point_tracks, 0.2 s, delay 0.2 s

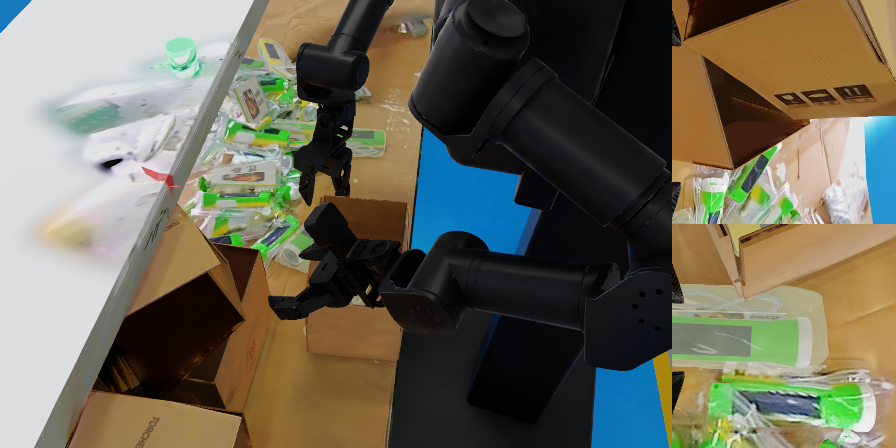R -34 -35 1349, -15 75 64, -86 -41 29, 53. L -96 92 1007, -72 8 69, 47 -67 57, 95. Camera 1082, 0 -65 -76
0: (328.4, 165.4, 1.272)
1: (334.9, 215.2, 1.339)
2: (307.3, 202.1, 1.360)
10: (329.4, 276.8, 0.925)
11: (296.3, 254.7, 1.040)
12: (260.3, 303.6, 0.975)

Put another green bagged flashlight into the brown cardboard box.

0: (328.0, 168.1, 1.276)
1: (334.6, 217.6, 1.343)
2: (306.9, 204.5, 1.364)
10: (329.3, 276.8, 0.924)
11: (296.3, 254.7, 1.040)
12: (260.3, 303.6, 0.975)
